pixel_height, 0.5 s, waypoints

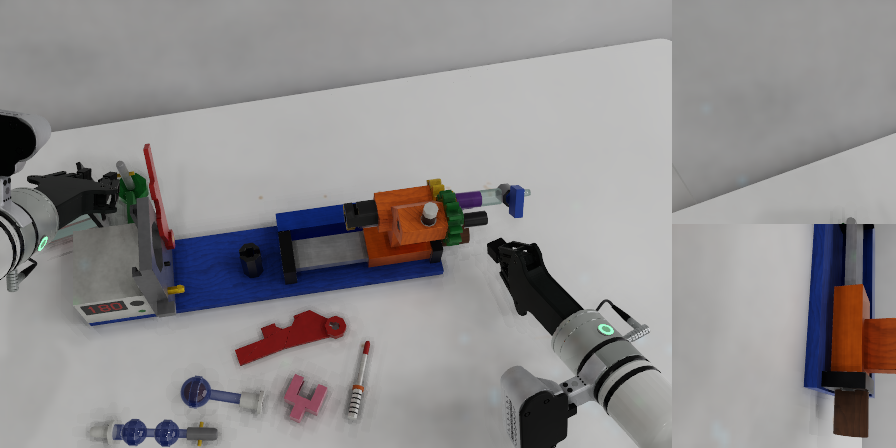R 176 740 348, -37 42 83, -18 -91 38, 0. L -252 682 400, 11 72 69, 99 1 -16, 21. Camera 785, 0 89 46, 100 0 0

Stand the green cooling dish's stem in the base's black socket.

R498249045500500500500 L120168059500500499501
